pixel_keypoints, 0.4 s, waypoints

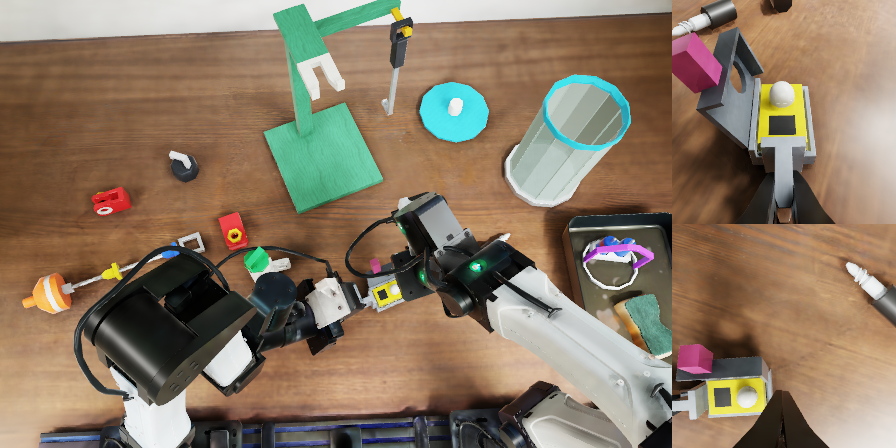R 117 55 828, -14 -3 99, 94 -31 12, 0. L 32 128 877, 82 -15 55, 39 85 -35, 9. Camera 890, -1 -36 -93

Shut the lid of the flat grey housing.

R600482515555518499567513505 L455649500523629502518613498
